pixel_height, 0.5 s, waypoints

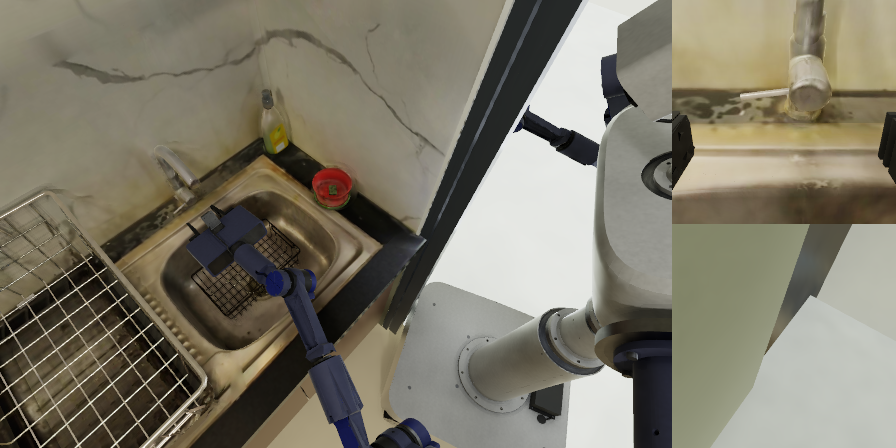R 230 762 818, -84 39 37, 28 -26 92, 82. L -311 693 444, -71 23 67, 68 -1 73, 60. Camera 946, 0 85 53, 100 0 0

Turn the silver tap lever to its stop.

L205219253500500501522
